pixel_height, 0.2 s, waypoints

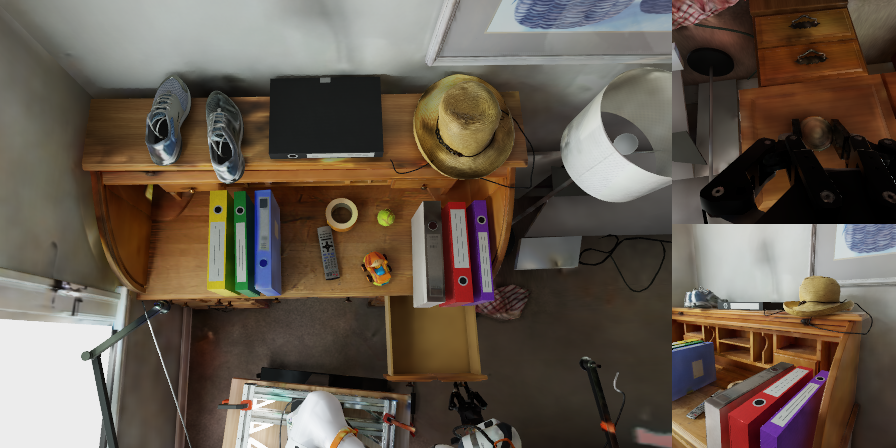R 453 1735 -167, -8 63 78, -99 -13 0, 34. Camera 1794, 0 97 25, 100 0 0

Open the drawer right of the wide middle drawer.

R461390057495497499521
